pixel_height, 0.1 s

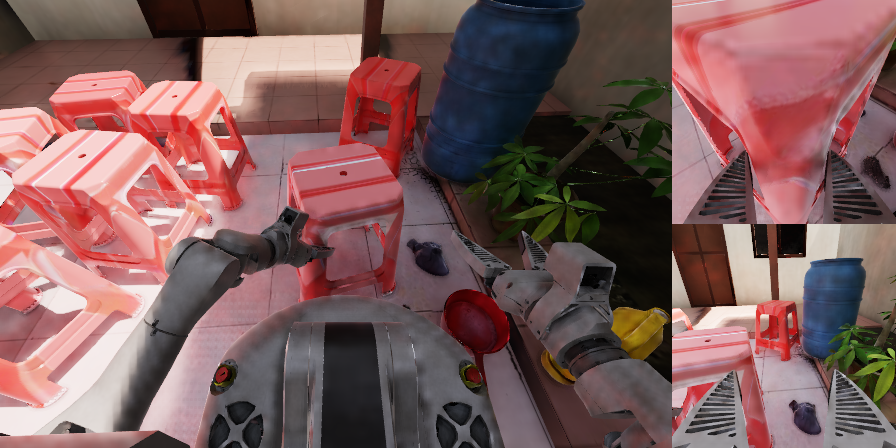R 292 413 309, 0 33 94, 100 2 -1, 119. L -55 625 449, 37 71 60, 84 2 -54, 99. Base. Head 0 50. Camera 881, 0 77 64, 100 0 0

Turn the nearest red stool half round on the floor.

R489237468 L322246255500484500460 B500500500
